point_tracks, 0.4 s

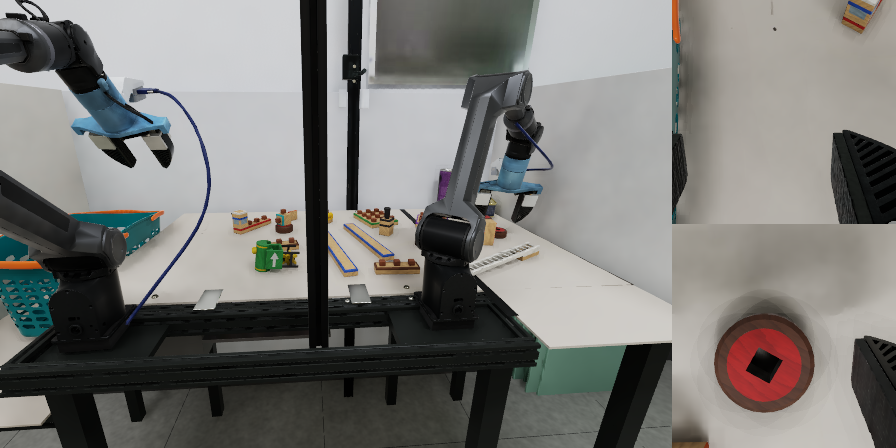R 457 -20 922, 2 81 58, 99 5 -11, 79. L -387 -130 674, 1 51 86, 100 0 -1, 59. Camera 318, 0 -95 -31
0: (510.6, 179.0, 0.852)
1: (480.1, 216.3, 0.927)
2: (516.8, 217.8, 0.917)
10: (112.9, 114.3, 0.570)
11: (166.9, 160.6, 0.673)
12: (128.7, 160.9, 0.674)

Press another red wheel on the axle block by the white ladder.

0: (509.7, 185.7, 0.858)
1: (479.4, 222.3, 0.933)
2: (516.3, 223.9, 0.923)
10: (112.9, 114.3, 0.570)
11: (167.2, 160.6, 0.673)
12: (128.4, 160.9, 0.674)
